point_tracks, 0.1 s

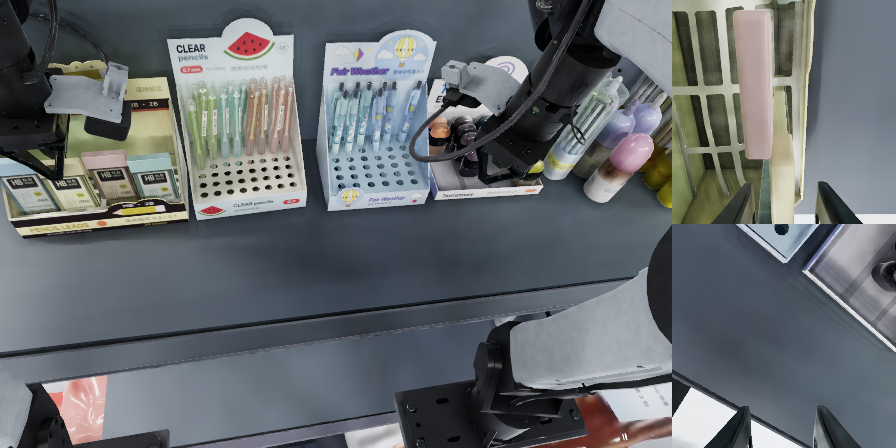R 191 -70 573, -13 44 89, 67 -62 41, 30. L -325 -74 547, -10 58 81, 22 80 -55, 29. Camera 554, 9 -57 -82
0: (545.9, 100.0, 0.467)
1: (482.8, 178.6, 0.563)
2: (504.5, 155.1, 0.583)
10: (7.5, 72.9, 0.451)
11: (52.5, 176.1, 0.533)
12: (57.2, 145.1, 0.561)

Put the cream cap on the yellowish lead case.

0: (546.0, 99.9, 0.466)
1: (482.7, 178.6, 0.563)
2: (504.6, 154.8, 0.583)
10: (2.1, 64.3, 0.441)
11: (46.5, 171.6, 0.523)
12: (52.9, 139.7, 0.551)
